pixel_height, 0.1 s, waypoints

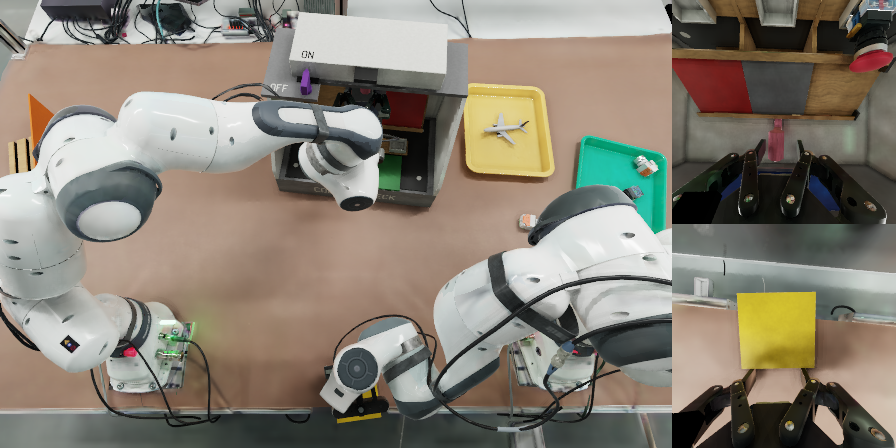R 30 1037 -14, 0 100 0, -99 0 -14, 70. L 56 758 644, 8 19 98, -100 2 8, 51. Camera 1042, -1 94 35, 100 1 0

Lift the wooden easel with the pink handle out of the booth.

R352368005500500500499 L366085285501504504501
